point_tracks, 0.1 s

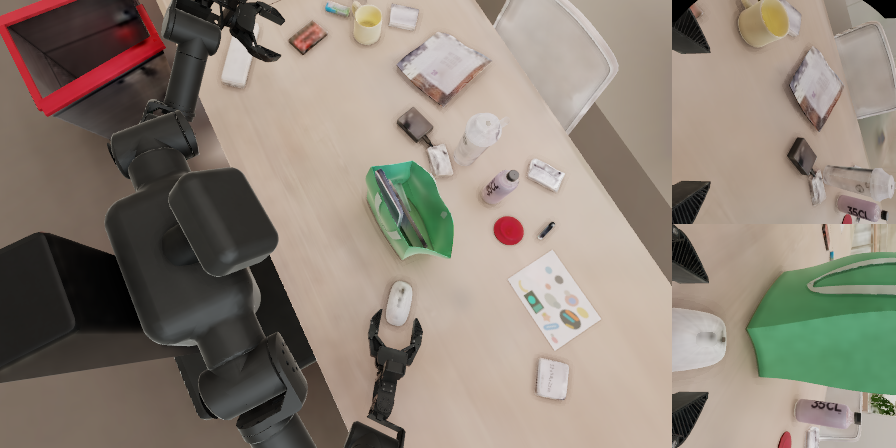R 177 244 1133, 24 -82 52, 97 24 -6, 93. L -139 -511 1165, 81 18 55, -7 97 -22, 108. Camera 1215, 0 -25 -97
0: (393.5, 356.4, 1.071)
1: (380.6, 308.0, 1.137)
2: (420.8, 318.3, 1.130)
10: (247.1, 23.7, 1.099)
11: (284.6, 63.0, 1.151)
12: (288.8, 23.2, 1.179)

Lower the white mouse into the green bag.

0: (393.1, 355.8, 1.072)
1: (379.9, 307.4, 1.137)
2: (420.5, 317.7, 1.130)
